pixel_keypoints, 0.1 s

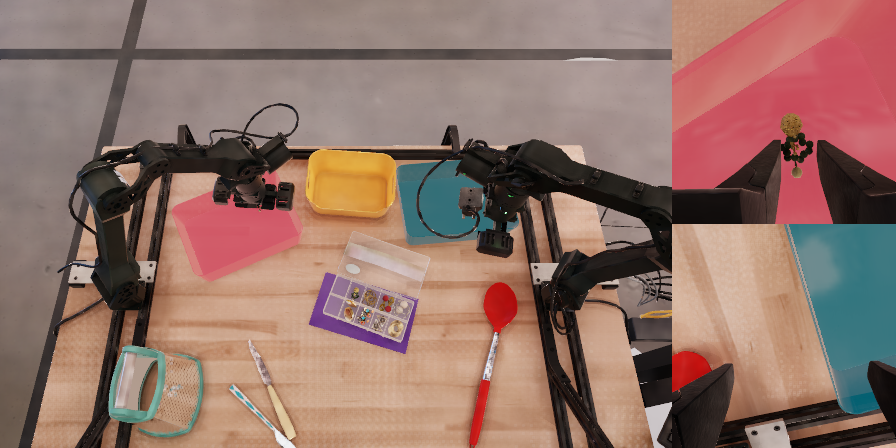R 311 5 998, 0 41 91, 22 -89 40, 70. L -182 -45 1160, 2 30 95, 99 9 -5, 18. Camera 1052, 0 -41 -91

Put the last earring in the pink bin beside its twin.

R670464500649535499653473501 L415444500431473500417471500
